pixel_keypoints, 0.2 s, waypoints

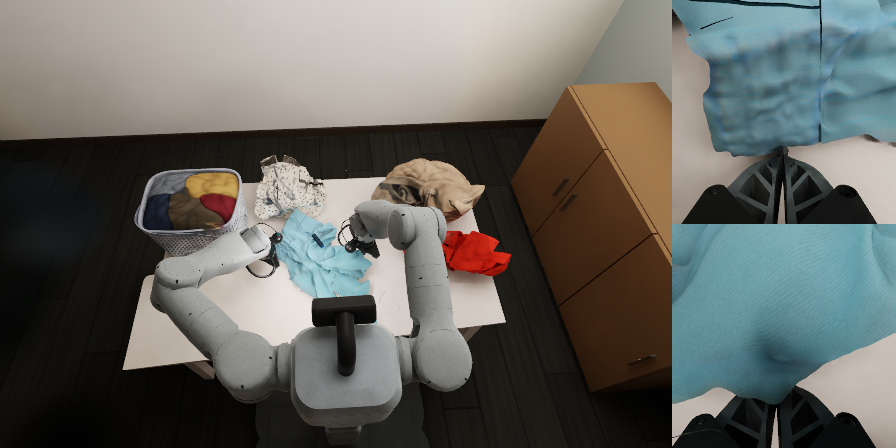R 94 107 1433, -2 48 88, -61 -70 37, 0. L -238 113 1460, 9 22 97, 62 75 -23, 0. Camera 1309, 0 -54 -84

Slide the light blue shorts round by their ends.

R530524498529548498526542498 L431533505441543505439537505
